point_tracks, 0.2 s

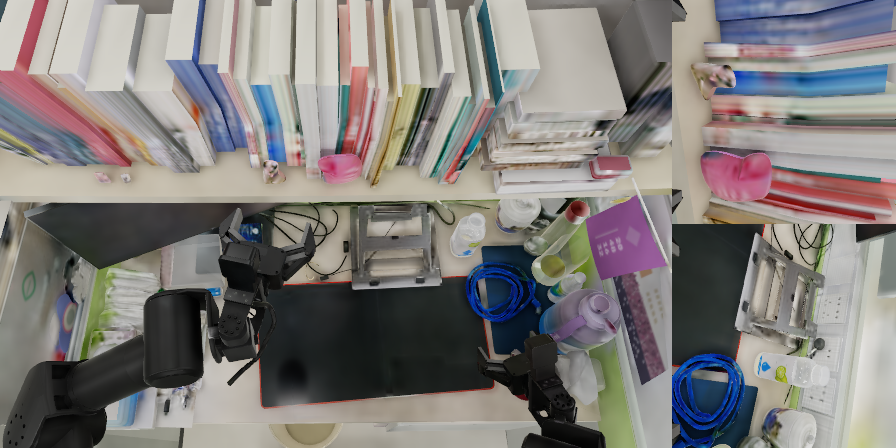R 341 236 1069, -21 -46 86, 96 -27 9, 107. L -95 -19 834, 22 -84 51, 98 20 -9, 107. Camera 1295, 0 -41 -91
0: (533.1, 381.0, 0.965)
1: (473.0, 347.8, 1.063)
2: (530.3, 330.1, 1.074)
10: (254.8, 278.6, 0.774)
11: (315.1, 220.0, 0.829)
12: (239.0, 204.6, 0.840)

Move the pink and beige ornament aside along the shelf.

10: (254.6, 277.8, 0.774)
11: (313.2, 218.8, 0.830)
12: (239.7, 204.3, 0.841)
